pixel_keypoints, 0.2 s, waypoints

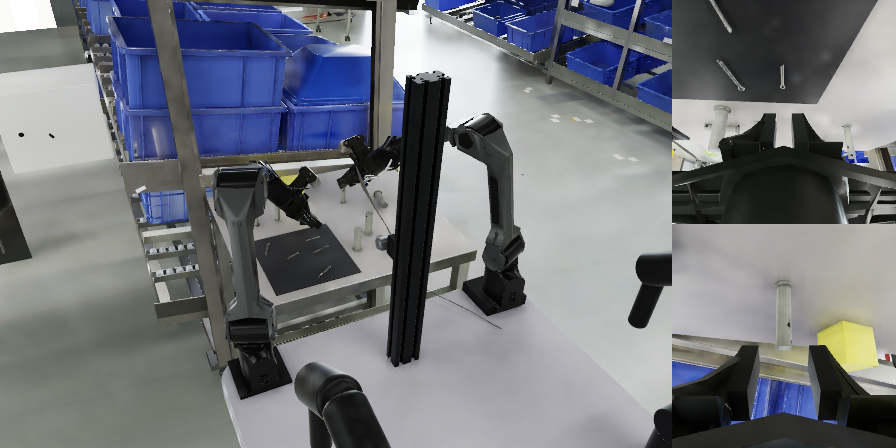R 38 -120 1579, -46 27 84, -76 37 -54, 36. L -57 -8 1459, 56 46 68, -47 -50 73, 15. Camera 870, 0 -83 -56

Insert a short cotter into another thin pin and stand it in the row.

R534415502520432503504443500 L450463501474491503482504499
